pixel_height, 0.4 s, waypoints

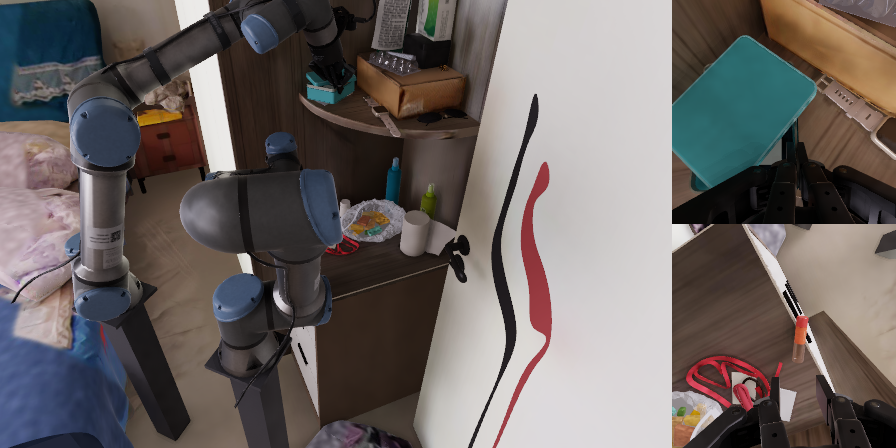R -117 818 1012, 6 99 14, -100 5 7, 33. L 8 436 1122, 23 88 41, 86 1 -51, 3. Camera 957, 0 62 78, 100 0 0

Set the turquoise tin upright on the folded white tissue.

R295243071484515508499 L340093506500500500497
